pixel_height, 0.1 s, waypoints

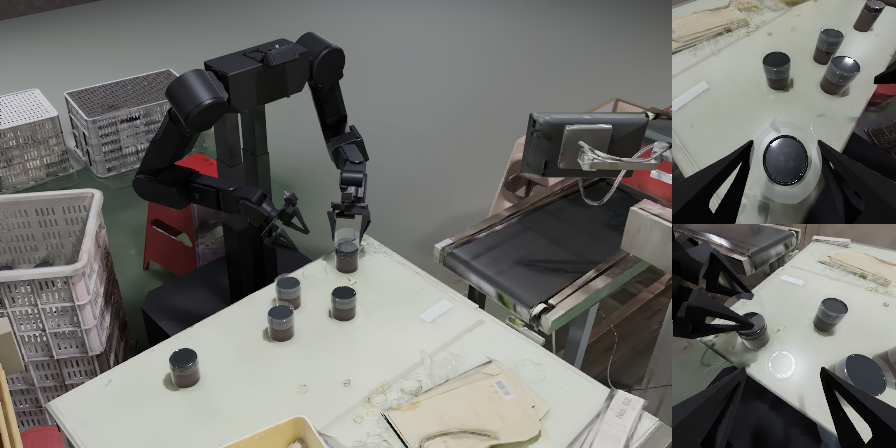R -99 1131 1579, 78 57 -26, -31 0 -95, 85. L 30 1143 1605, -11 65 -75, -99 0 15, 71. Camera 1251, 0 56 83, 100 0 0

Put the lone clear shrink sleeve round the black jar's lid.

R300240119501499501501 L347239100501500500494
